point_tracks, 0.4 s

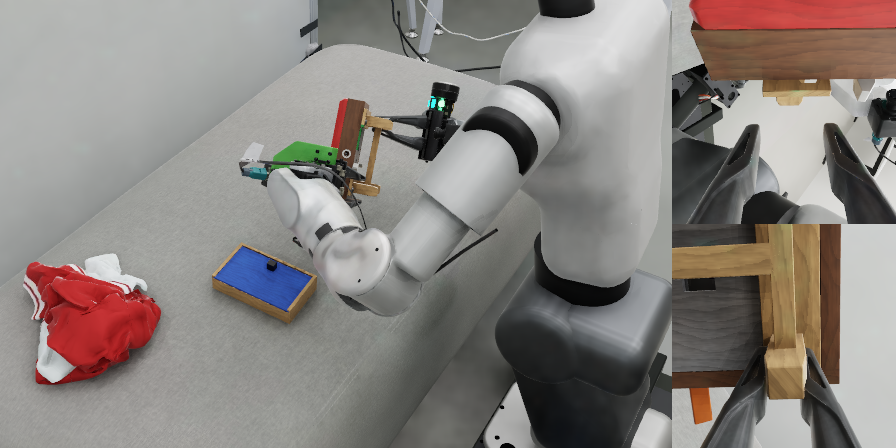R 70 -146 1333, -95 -16 -29, 18 -98 -5, 14. L 24 -48 1227, 48 -1 88, 19 -98 -12, 29. Camera 895, 1 -77 -64
0: (457.4, 139.6, 1.368)
1: (381.4, 136.1, 1.334)
2: (385.5, 113.3, 1.333)
10: (308.9, 186.3, 1.122)
11: (357.4, 170.7, 1.224)
12: (350.6, 206.1, 1.229)

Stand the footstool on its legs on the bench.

0: (457.3, 139.4, 1.368)
1: (382.2, 131.2, 1.334)
2: (384.6, 117.8, 1.333)
10: (318.5, 187.9, 1.143)
11: (366.3, 172.7, 1.244)
12: (359.5, 208.4, 1.250)
